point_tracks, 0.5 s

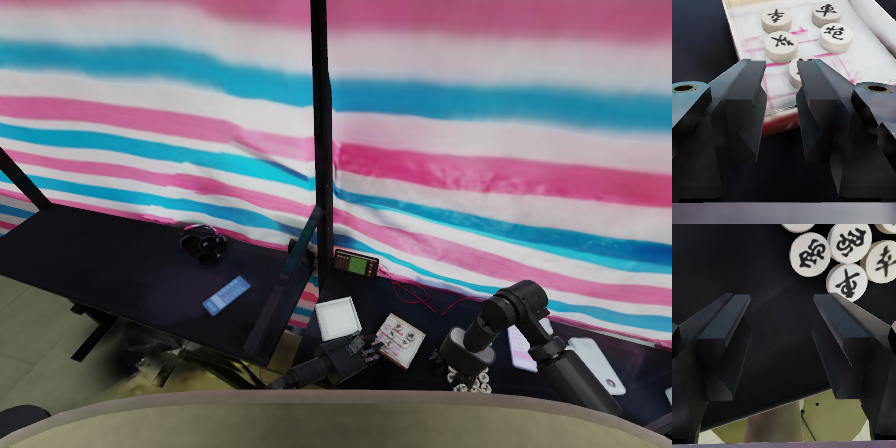R 292 399 767, 0 70 71, 77 45 -44, 32. L 114 344 843, 69 3 73, 58 57 -58, 16. Base. Camera 883, 0 -71 -70
0: (460.6, 358.3, 0.682)
1: (437.4, 368.7, 0.779)
2: (456.1, 382.3, 0.756)
10: (348.1, 355.1, 0.756)
11: (379.4, 347.9, 0.833)
12: (371.3, 337.9, 0.853)
base: (0.000, 0.000, 0.000)

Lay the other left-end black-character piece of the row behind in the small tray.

0: (475.0, 374.6, 0.672)
1: (449.9, 382.4, 0.771)
2: (469.8, 398.8, 0.743)
10: (347.4, 355.5, 0.757)
11: (378.6, 348.6, 0.834)
12: (370.4, 338.7, 0.854)
base: (0.000, 0.000, -0.003)
